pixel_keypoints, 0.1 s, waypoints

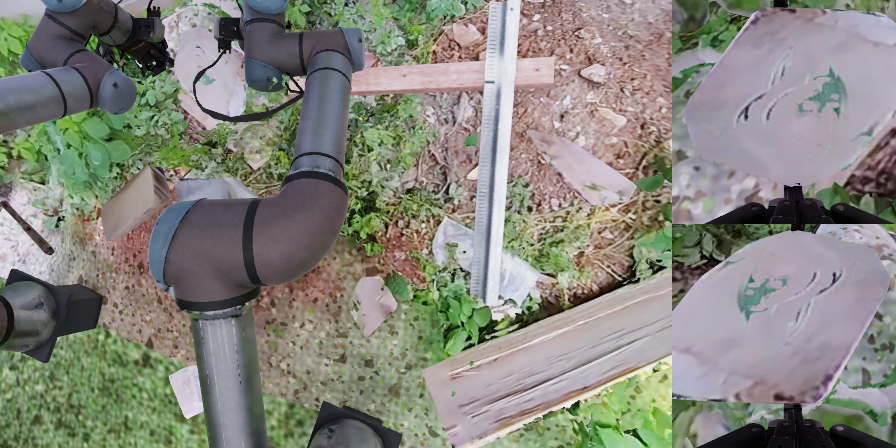R -209 -393 1046, -29 5 96, -4 -100 4, 0. L -402 -390 1044, 25 6 97, -6 100 -5, 0. Camera 955, -17 -7 -98

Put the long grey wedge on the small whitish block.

R416223492411263493411251493 L300224492336267493336251493
